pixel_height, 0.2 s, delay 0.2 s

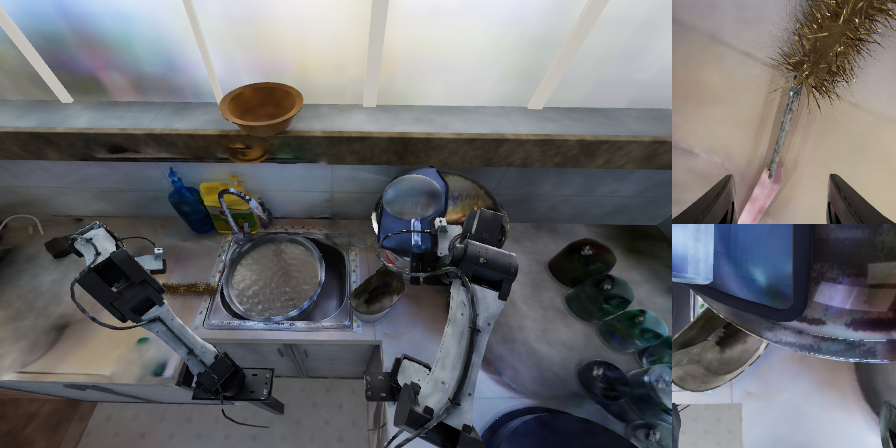R 230 573 314, -1 88 47, 100 2 -2, 98. L -614 813 394, -4 100 -4, 43 -2 -90, 46. Camera 887, 0 79 62, 100 0 0

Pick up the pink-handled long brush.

L139284074500500501499
